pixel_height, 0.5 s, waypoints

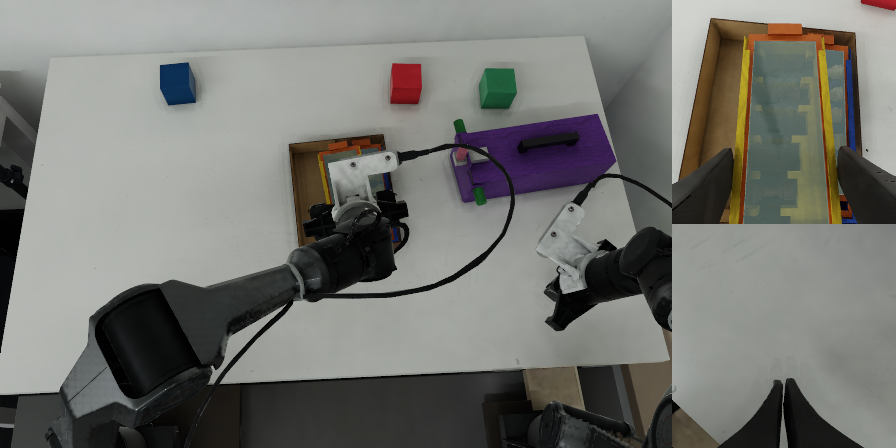R 316 800 209, -14 98 12, 64 0 77, 0. L 20 771 331, -6 81 58, 98 -5 17, 69. Camera 853, 0 93 37, 100 0 0

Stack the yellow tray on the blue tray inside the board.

R554293053 L349192095510503503459
